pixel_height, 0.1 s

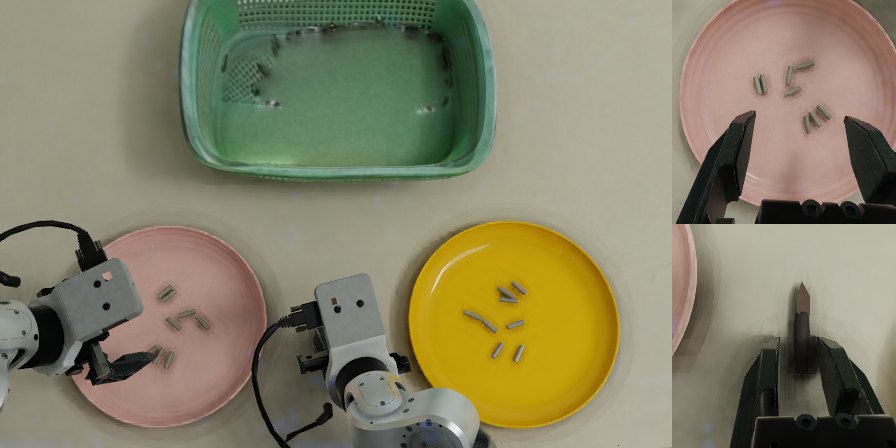R 1 915 181, -22 76 61, 96 6 27, 24. L -183 855 171, 53 81 24, 42 0 -91, 60. Camera 927, 0 95 30, 100 0 0

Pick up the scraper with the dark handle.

R338329011500500500476 L134325071500500500501
